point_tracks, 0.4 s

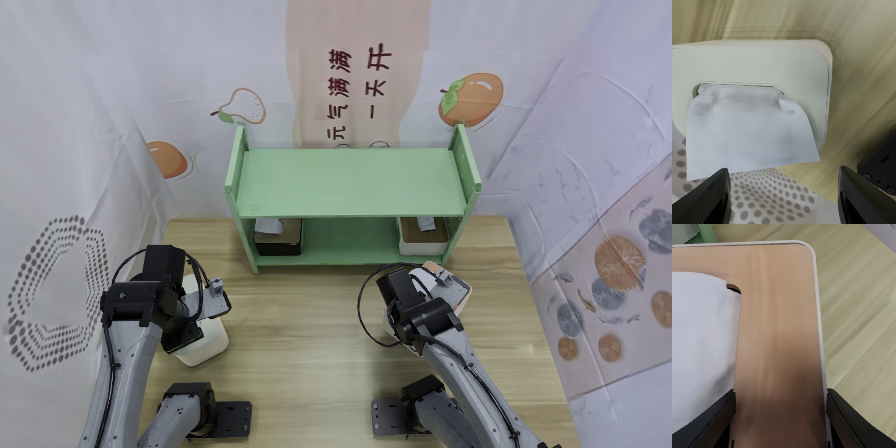R 216 192 834, 48 8 88, 73 52 -44, 48. L -305 199 783, -14 37 92, 48 84 -26, 59. Camera 951, 1 -57 -82
0: (421.6, 322.7, 0.729)
1: (424.4, 304.9, 0.849)
2: (451.5, 325.0, 0.819)
10: (167.8, 314.6, 0.673)
11: (190.4, 342.0, 0.773)
12: (175.4, 306.3, 0.793)

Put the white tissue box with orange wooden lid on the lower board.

0: (404.6, 323.9, 0.715)
1: (395.1, 296.1, 0.832)
2: (407.5, 297.8, 0.830)
10: (167.9, 314.6, 0.673)
11: (190.5, 342.2, 0.773)
12: (175.5, 306.1, 0.793)
